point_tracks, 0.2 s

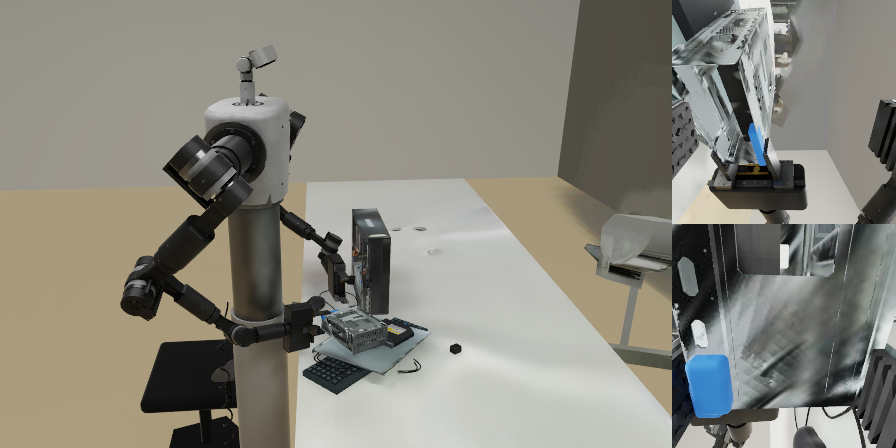R -32 310 1916, 83 -7 55, -7 97 23, 54. L 28 220 2017, 25 33 -91, -1 -94 -35, 80. Camera 1031, 0 -94 -34
0: (292.8, 327.9, 1.850)
1: (326.5, 310.8, 1.907)
2: (325.0, 332.5, 1.924)
10: (335.5, 275.1, 2.126)
11: (344.3, 276.2, 2.000)
12: (344.5, 303.2, 2.034)

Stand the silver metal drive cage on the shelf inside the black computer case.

0: (292.3, 325.5, 1.847)
1: (325.6, 312.6, 1.907)
2: (325.4, 322.6, 1.915)
10: (335.5, 275.1, 2.126)
11: (344.3, 276.2, 2.000)
12: (344.5, 303.1, 2.034)
